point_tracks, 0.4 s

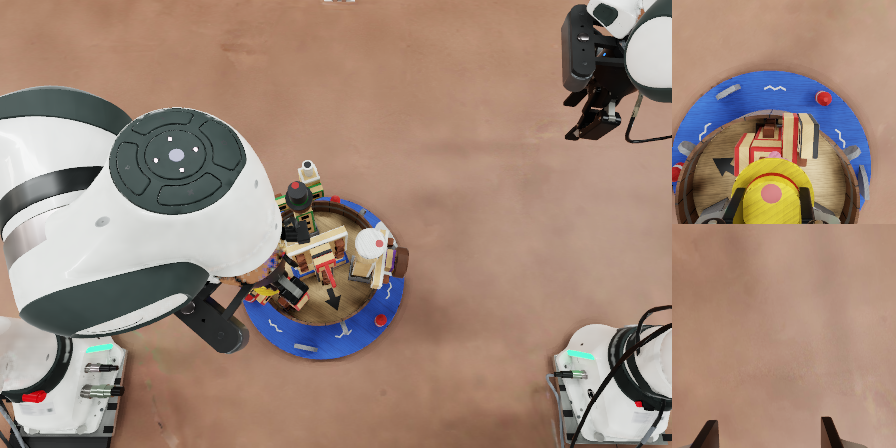R 403 -179 669, 0 32 95, 16 -93 32, 65. L -96 71 550, -3 31 95, -79 -59 17, 35. Camera 849, 0 -32 -95
0: (620.0, 70.9, 0.556)
1: (572.7, 141.2, 0.656)
2: (571.0, 98.8, 0.683)
10: (253.0, 254.9, 0.436)
11: (252.9, 262.9, 0.554)
12: (282.8, 286.7, 0.545)

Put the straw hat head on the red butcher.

0: (620.0, 70.9, 0.556)
1: (572.7, 141.3, 0.656)
2: (571.0, 98.6, 0.683)
10: (267.1, 257.4, 0.462)
11: (275.7, 273.0, 0.577)
12: (286.0, 281.6, 0.573)
